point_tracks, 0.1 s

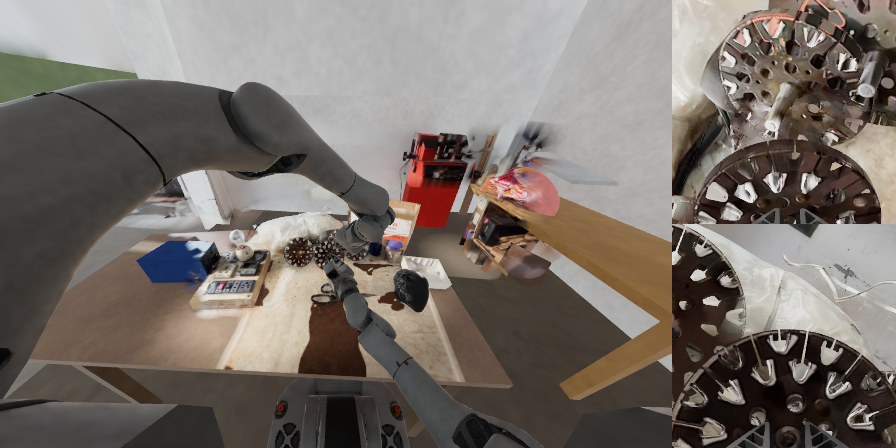R -28 149 829, -31 -36 88, 78 -63 2, 13. L 14 95 785, -27 31 91, 73 68 -1, 6. Base. Camera 641, 1 -85 -53
0: (338.4, 273.9, 0.723)
1: (326.7, 260.2, 0.829)
2: (332.6, 255.4, 0.829)
10: (349.0, 240.1, 0.676)
11: (341.6, 248.8, 0.785)
12: (337.1, 244.5, 0.785)
base: (0.000, 0.000, 0.000)

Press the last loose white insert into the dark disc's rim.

0: (338.4, 273.9, 0.723)
1: (327.0, 259.9, 0.829)
2: (332.3, 255.6, 0.829)
10: (351.6, 239.1, 0.677)
11: (343.1, 246.9, 0.787)
12: (339.4, 243.4, 0.786)
base: (0.000, 0.000, -0.001)
